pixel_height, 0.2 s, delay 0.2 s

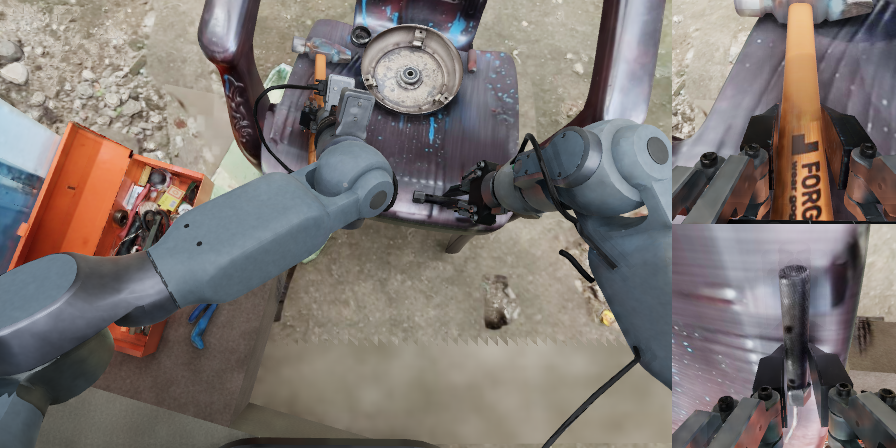R 194 674 168, -29 95 12, -16 7 -98, 15. L -21 701 361, -18 68 71, 96 28 -2, 25. Camera 709, 1 98 19, 100 -1 0

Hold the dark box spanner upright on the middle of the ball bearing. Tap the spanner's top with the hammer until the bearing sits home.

R446201034501500500518 L318100009501500501518
